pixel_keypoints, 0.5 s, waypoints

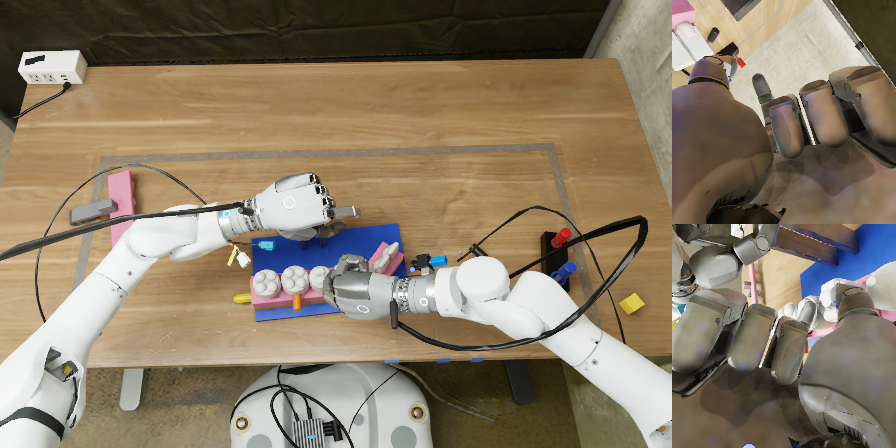R 12 86 971, -29 -51 81, 96 -16 24, 20, tips -61 -150 226, -58 -178 226, -31 -146 129, -10 -149 126, 9 -156 117. L 20 -7 950, 61 0 79, 65 -58 -50, 21, tips -49 149 217, -48 179 218, -20 149 122, 1 151 118, 20 157 110. Camera 1036, 0 -42 -91

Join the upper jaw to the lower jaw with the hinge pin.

R531629475497568478521561479t500500500i500500500r500500500 L467493500520483499503505501t500501500i500500500
